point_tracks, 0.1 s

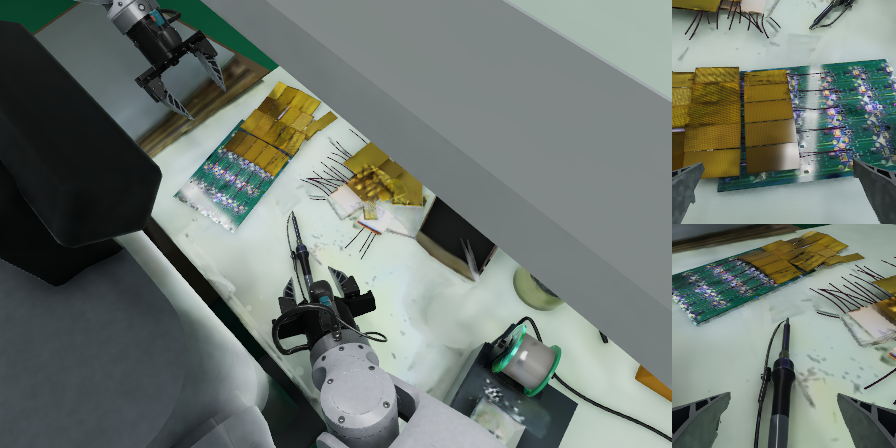R -37 81 658, -25 -51 83, 96 -26 13, 57. L -239 -223 780, 54 69 49, -61 72 -34, 82. Camera 706, 0 -43 -90
0: (330.4, 333.3, 0.559)
1: (287.4, 284.1, 0.653)
2: (335.9, 270.2, 0.663)
10: (155.6, 42.0, 0.721)
11: (184.1, 118.9, 0.763)
12: (224.1, 84.2, 0.797)

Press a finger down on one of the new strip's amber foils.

0: (330.4, 332.6, 0.557)
1: (287.0, 283.5, 0.651)
2: (335.9, 269.3, 0.660)
10: (155.7, 42.0, 0.722)
11: (184.0, 119.1, 0.763)
12: (224.3, 84.1, 0.798)
